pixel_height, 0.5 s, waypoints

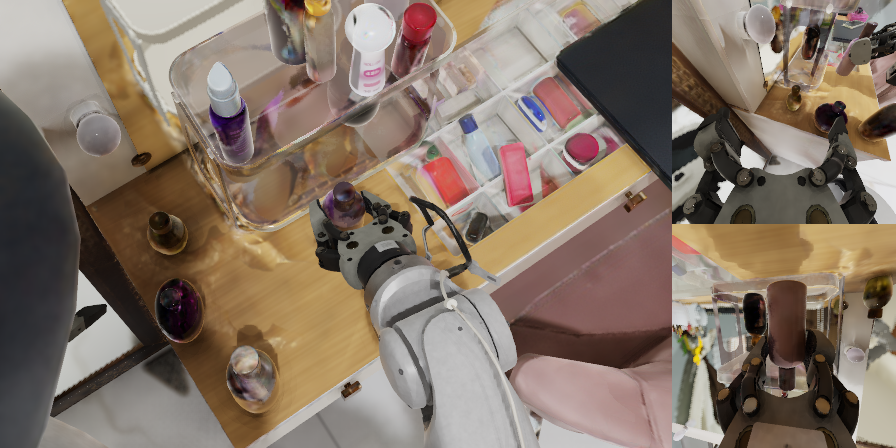R 7 843 341, -35 56 75, -91 0 -42, 50. L -287 826 268, 57 24 79, 82 -3 -57, 121. Camera 953, 0 93 36, 100 0 0

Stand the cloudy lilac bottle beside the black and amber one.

R350203111500504500459
